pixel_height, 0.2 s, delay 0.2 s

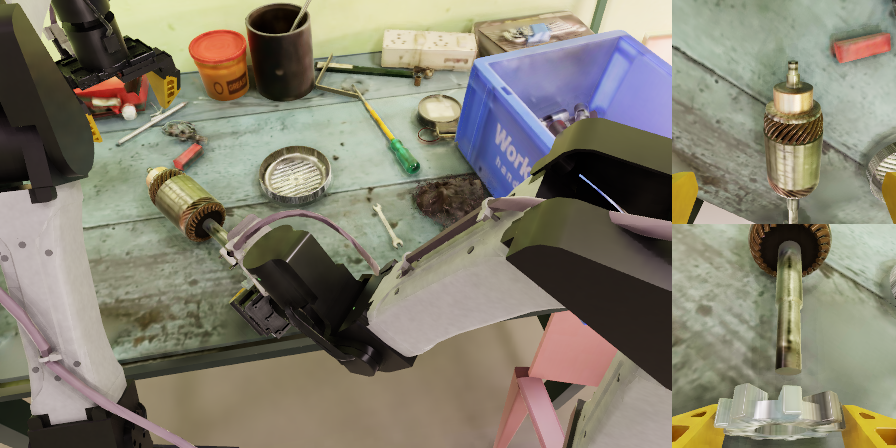R -103 518 318, -52 58 62, 68 -16 72, 56. L -287 396 501, -1 100 -3, 70 3 71, 94. Camera 561, -2 79 62, 100 2 0

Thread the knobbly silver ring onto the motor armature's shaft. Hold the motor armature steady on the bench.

R263278036501498498459 L133115164500500498501
